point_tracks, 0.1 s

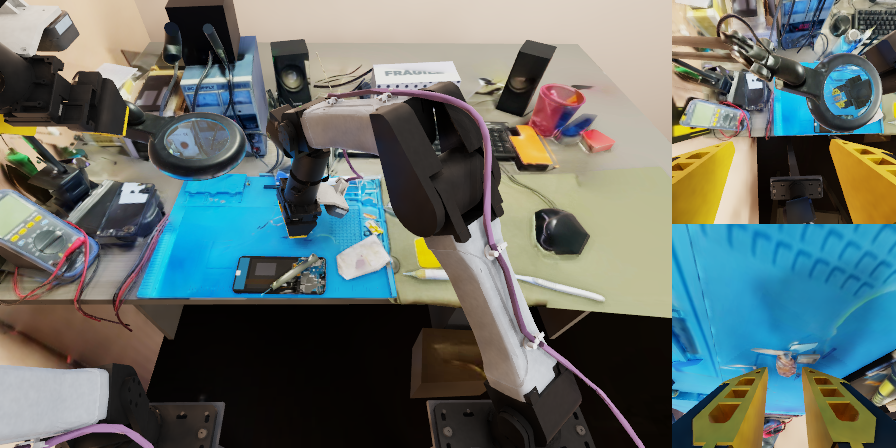R -88 4 692, -27 67 69, 33 74 -59, 29. L -308 -114 402, -1 20 98, 100 1 0, 93. Camera 560, 0 -62 -78
0: (304.6, 180.1, 0.609)
1: (288.8, 216.9, 0.706)
2: (295.1, 235.1, 0.677)
10: (-39.3, 56.0, 0.284)
11: (118.9, 126.3, 0.402)
12: (21.2, 124.8, 0.402)

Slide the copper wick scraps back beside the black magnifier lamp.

0: (304.6, 180.1, 0.609)
1: (289.2, 218.1, 0.704)
2: (294.7, 233.8, 0.679)
10: (-39.7, 56.0, 0.284)
11: (118.9, 126.2, 0.402)
12: (21.0, 124.7, 0.401)
